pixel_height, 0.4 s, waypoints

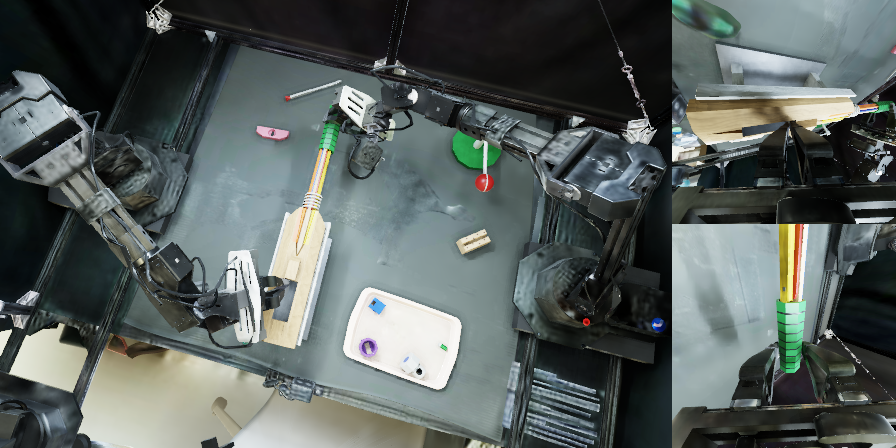R -7 820 431, -69 71 14, -70 -70 15, 30. L -95 799 93, 46 84 30, -11 -28 95, 0. Camera 936, 0 97 25, 100 0 0

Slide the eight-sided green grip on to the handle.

R332127115500500500470
